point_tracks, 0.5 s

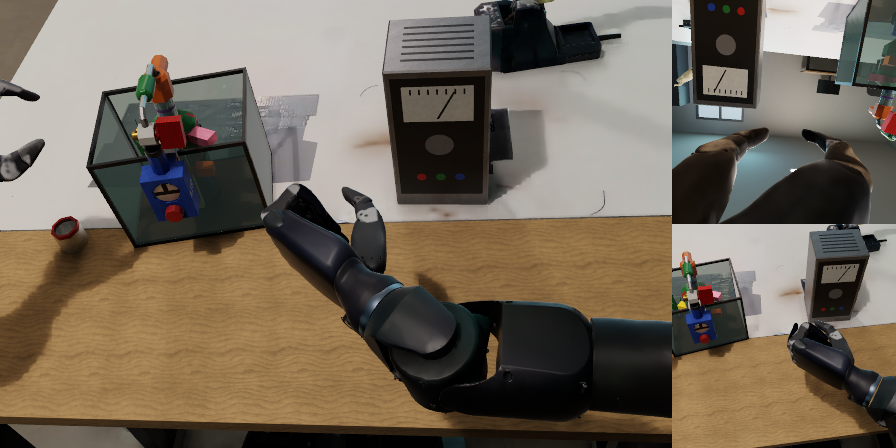R -8 -29 685, 10 -62 78, -97 12 22, 30, tips -19 75 181, -21 130 190, -26 87 129, -44 91 126, -64 96 121. L -319 -107 739, 89 -15 44, -8 -98 -17, 39, tips 10 93 158, 9 160 163, 19 114 109, 37 109 105, 54 114 103. Camera 710, -14 -63 -76
0: (313.1, 277.6, 0.592)
1: (353.2, 190.6, 0.679)
2: (303.4, 197.2, 0.690)
3: (-0.019, 0.075, 0.181)
4: (-0.021, 0.130, 0.190)
5: (-0.026, 0.087, 0.129)
6: (-0.044, 0.091, 0.126)
7: (-0.064, 0.096, 0.121)
10: (-98.0, 133.5, 0.686)
11: (29.2, 94.5, 0.734)
12: (38.0, 150.8, 0.744)
13: (0.010, 0.093, 0.158)
14: (0.009, 0.160, 0.163)
15: (0.019, 0.114, 0.109)
16: (0.037, 0.109, 0.105)
17: (0.054, 0.114, 0.103)

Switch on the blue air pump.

0: (393.7, 278.7, 0.553)
1: (430.4, 185.5, 0.640)
2: (364.0, 197.0, 0.655)
3: (-0.019, 0.073, 0.181)
4: (-0.021, 0.133, 0.190)
10: (-98.0, 133.5, 0.686)
11: (28.8, 91.8, 0.733)
12: (38.4, 153.4, 0.744)
16: (0.036, 0.109, 0.105)
